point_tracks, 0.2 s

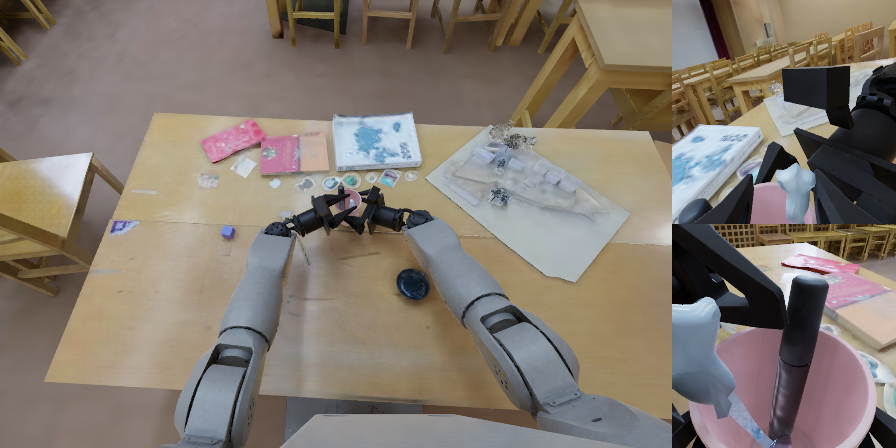R 37 -50 958, -88 -27 39, 43 -81 41, 74. L 37 -58 892, 89 -42 17, 45 87 -19, 36. Base. Head 0 63. Camera 902, -1 -45 -89
0: (387.9, 217.4, 0.911)
1: (341.9, 219.7, 0.939)
2: (355.3, 194.0, 0.977)
10: (309.4, 221.2, 0.872)
11: (354.6, 211.5, 0.886)
12: (345.0, 193.5, 0.897)
base: (0.000, 0.000, 0.000)
head: (0.000, 1.098)

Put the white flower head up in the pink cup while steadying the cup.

0: (387.9, 217.4, 0.911)
1: (343.4, 216.8, 0.943)
2: (354.0, 196.6, 0.973)
10: (302.2, 221.9, 0.858)
11: (348.4, 213.0, 0.874)
12: (338.9, 194.3, 0.886)
